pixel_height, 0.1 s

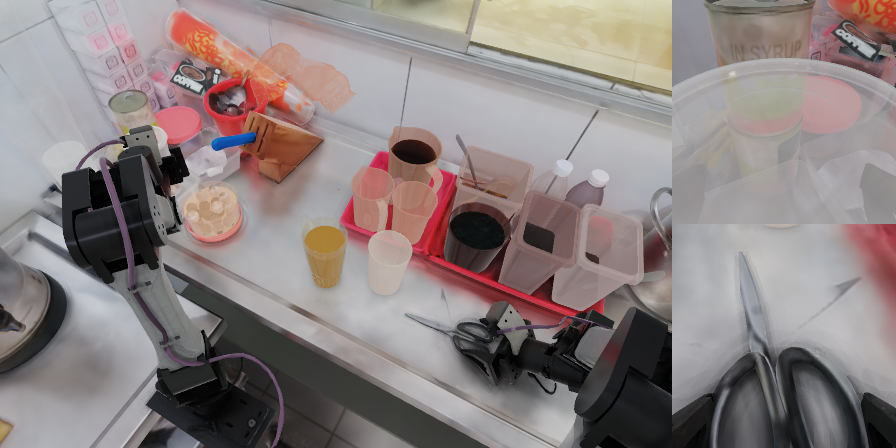R 275 754 300, -65 55 52, 63 1 78, 73. L -404 607 658, -36 19 91, 93 0 36, 79. Camera 767, 0 79 61, 100 0 0

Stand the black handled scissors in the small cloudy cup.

R477338014500500500482 L156162142500500500498
